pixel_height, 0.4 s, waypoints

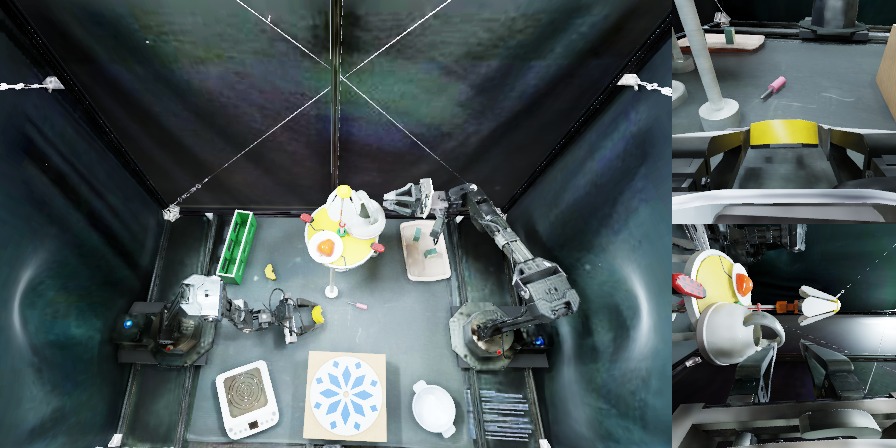R 146 887 494, -99 8 -8, -8 -100 -1, 34. L -48 1217 263, 96 24 16, 16 -1 -99, 54. Camera 1250, 1 90 43, 100 -1 0

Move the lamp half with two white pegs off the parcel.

R388201362500500500501 L318315034499499497459
